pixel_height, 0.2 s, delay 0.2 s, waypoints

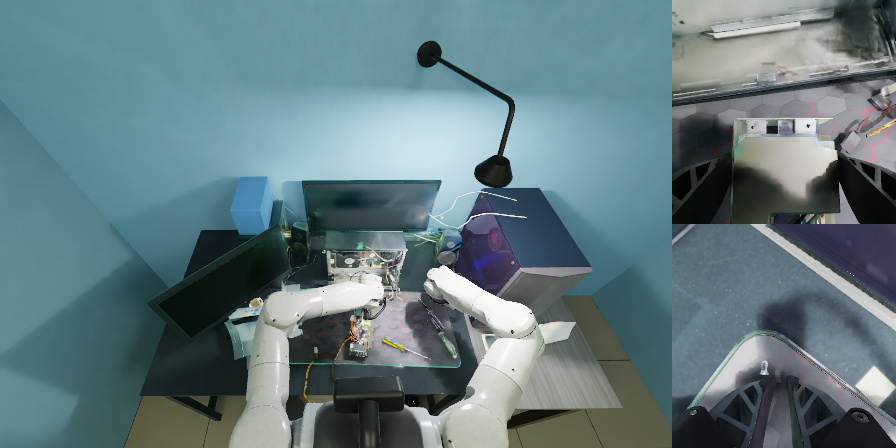R 418 1152 562, 27 94 21, 60 0 -80, 11. L 107 1113 543, 5 94 34, 99 0 -16, 68. Camera 1165, -1 76 65, 100 1 0

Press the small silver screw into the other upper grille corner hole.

R439301011501500498499 L365301052500500500459
